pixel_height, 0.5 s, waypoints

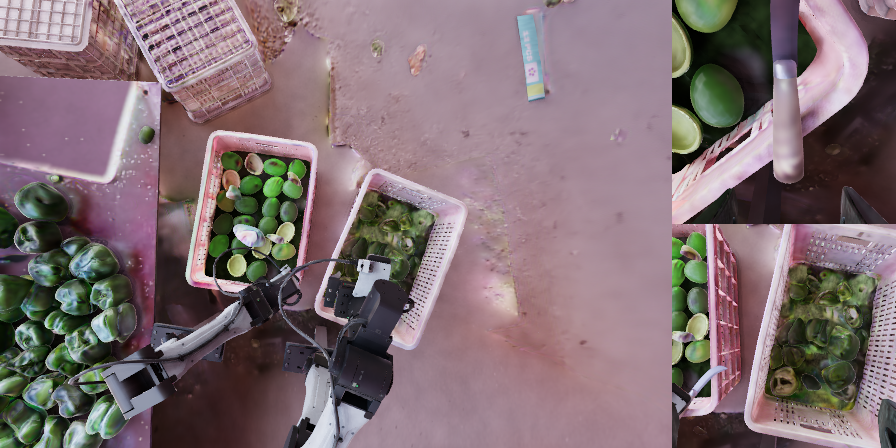R 82 695 -68, 7 89 45, 99 0 -17, 98. L -158 990 -131, -3 100 -1, 67 2 -74, 50. Camera 1360, 4 100 8, 100 -4 0

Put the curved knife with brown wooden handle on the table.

L273290297501501498499
